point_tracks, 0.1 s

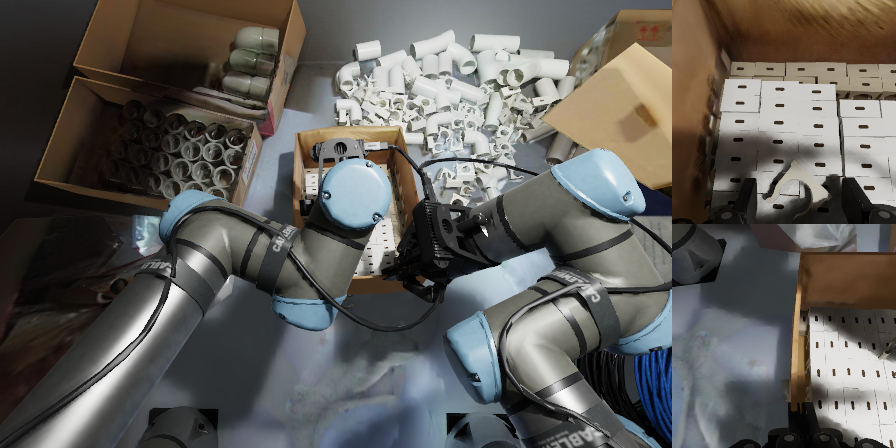R 89 80 562, -58 38 72, -9 -91 40, 4. L 7 -35 669, -4 -3 100, 100 -9 4, 59. Camera 771, 0 -14 -99
0: (452.5, 249.7, 0.476)
1: (392.4, 280.9, 0.557)
2: (390.1, 266.4, 0.567)
10: (343.0, 204.2, 0.549)
11: (359.7, 204.3, 0.671)
12: (319.1, 207.8, 0.668)

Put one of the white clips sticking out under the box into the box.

0: (452.4, 249.6, 0.476)
1: (392.2, 279.6, 0.558)
2: (390.3, 267.6, 0.566)
10: (341.1, 207.9, 0.505)
11: (360.3, 206.7, 0.625)
12: (316.5, 210.8, 0.624)
